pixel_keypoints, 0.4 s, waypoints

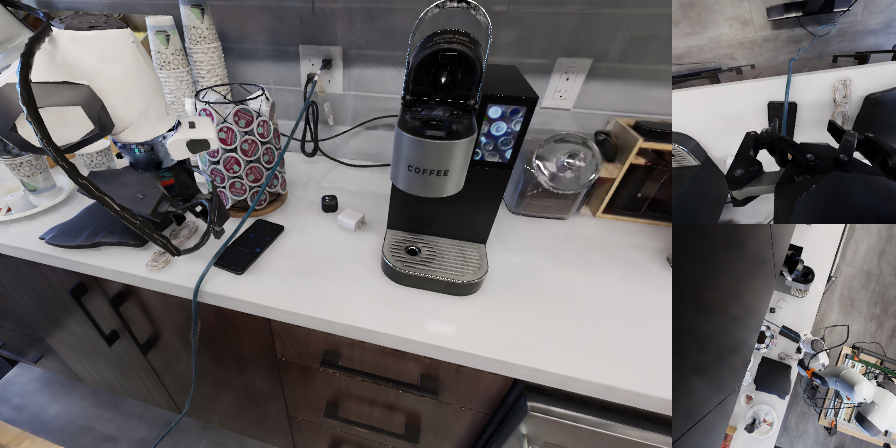R -251 11 610, 5 68 74, -91 -26 31, 88. Camera 472, 0 -80 -60

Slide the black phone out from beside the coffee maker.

R360467524410545522364520528
